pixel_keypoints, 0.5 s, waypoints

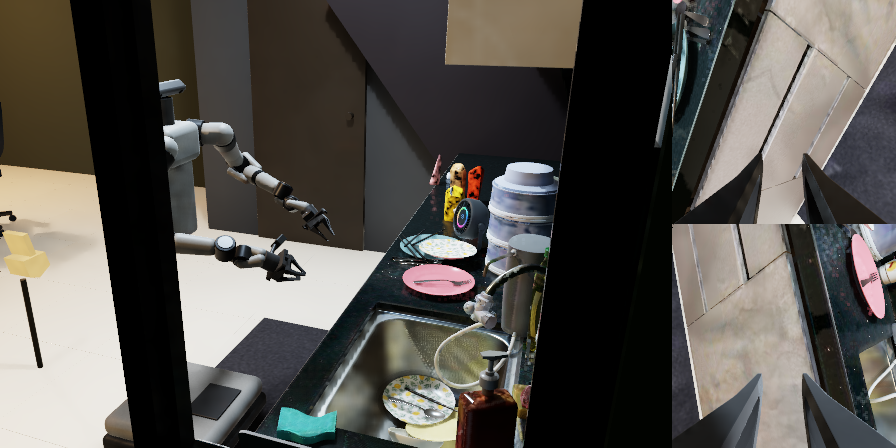R -113 160 1853, 82 41 39, 56 -52 -64, 27. L -26 45 2193, 64 74 -20, -75 66 7, 28. Base. Camera 827, 0 -94 -34

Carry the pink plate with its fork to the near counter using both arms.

R440529502462560511473540523 L469464489480511491491498479
